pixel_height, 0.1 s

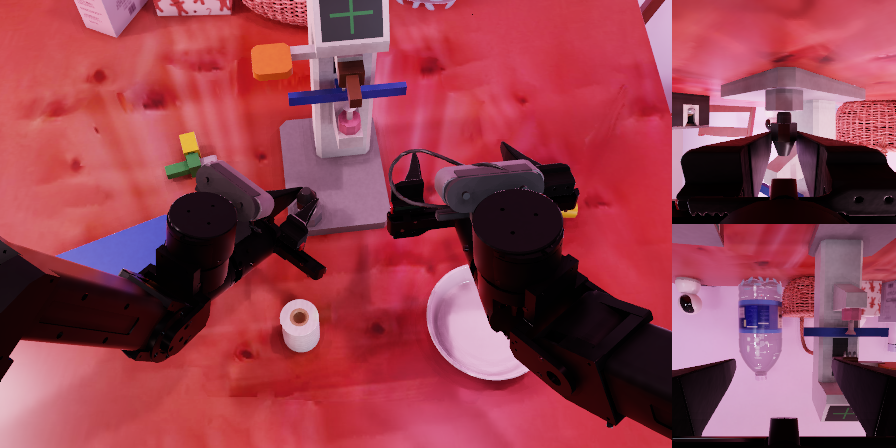R 123 522 363, -13 26 96, -99 0 -13, 88. L -38 651 392, 59 34 73, -78 0 62, 23. Camera 711, 0 88 48, 100 0 0

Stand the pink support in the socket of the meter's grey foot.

R461158189 L303199064500499500477
